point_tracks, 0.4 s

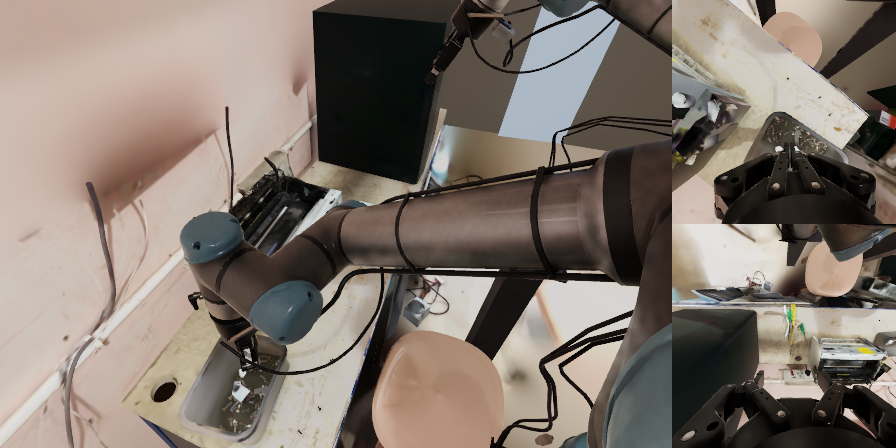R 222 -349 818, -43 55 71, -35 63 -70, 87. L -154 244 638, 1 75 66, 32 63 -71, 4. Camera 711, 0 -75 -67
0: (465.6, 27.6, 0.732)
1: (433.5, 69.0, 0.855)
2: (426.2, 83.9, 0.781)
10: (240.0, 319.4, 0.559)
11: (253.3, 362.4, 0.630)
12: (251.3, 350.6, 0.647)

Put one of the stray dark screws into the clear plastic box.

10: (240.2, 341.5, 0.607)
11: (253.6, 377.4, 0.680)
12: (249.6, 369.2, 0.692)
